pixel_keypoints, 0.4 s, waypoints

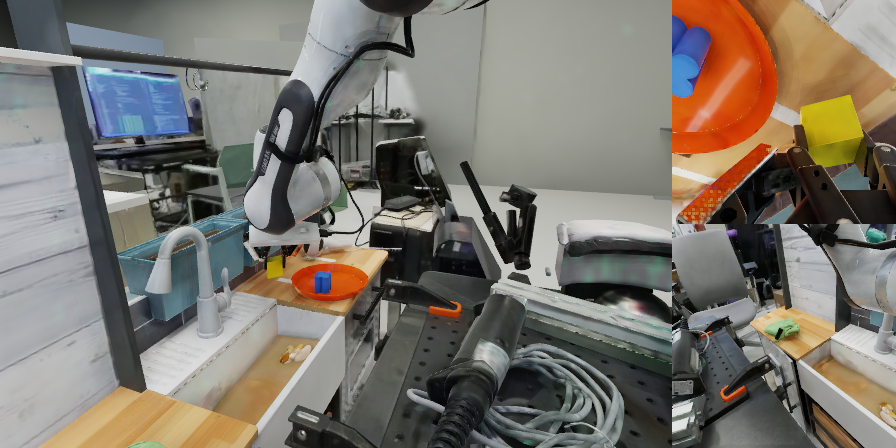R -144 91 898, -12 76 64, -97 6 -25, 37. Camera 518, 0 -96 -29

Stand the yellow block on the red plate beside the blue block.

R485479529494537519486536538
